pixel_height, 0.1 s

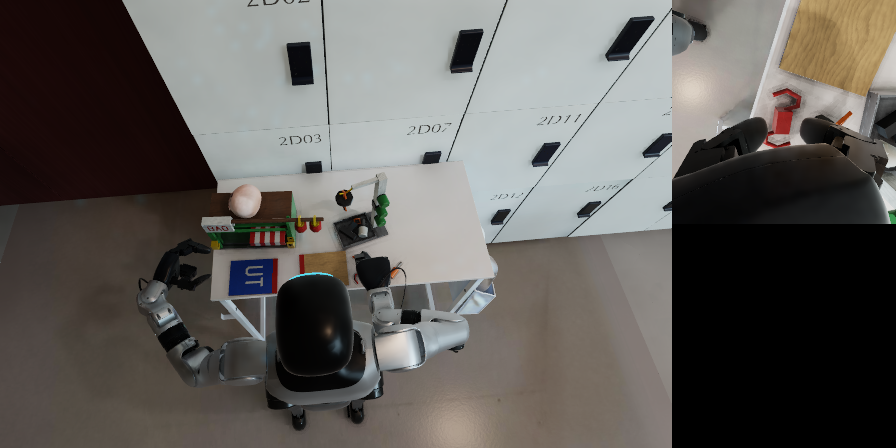R 56 1043 378, -11 96 24, -40 -27 88, 26, tips -15 69 127, -16 104 125, -50 44 58. L -338 913 367, 97 16 18, -18 2 98, 57, tips 13 50 125, 15 116 132, 46 41 54. Camera 1085, -2 89 46, 100 2 0

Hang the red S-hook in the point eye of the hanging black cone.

R365276037500500500496t500499500i500500500 L207263172500500500506t500501500i500499500
